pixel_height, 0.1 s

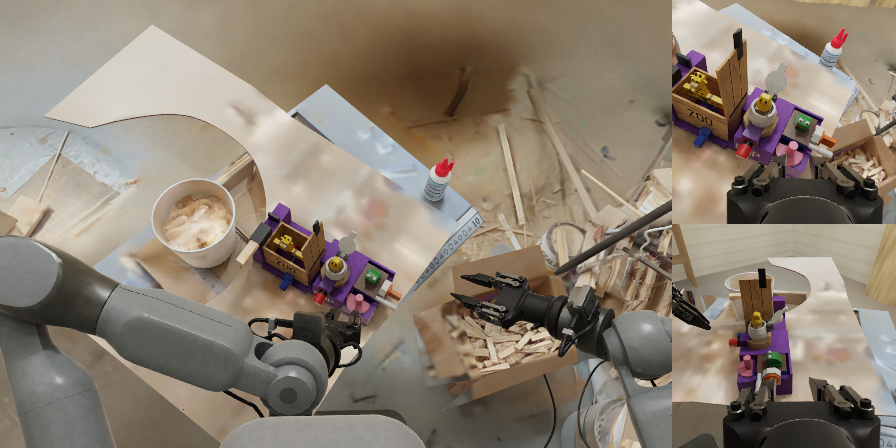R 236 928 329, -70 54 46, 55 0 83, 40. L 30 942 288, 27 76 59, 96 -20 -18, 28. Camera 1113, 1 90 44, 100 -1 0

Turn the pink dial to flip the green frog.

done
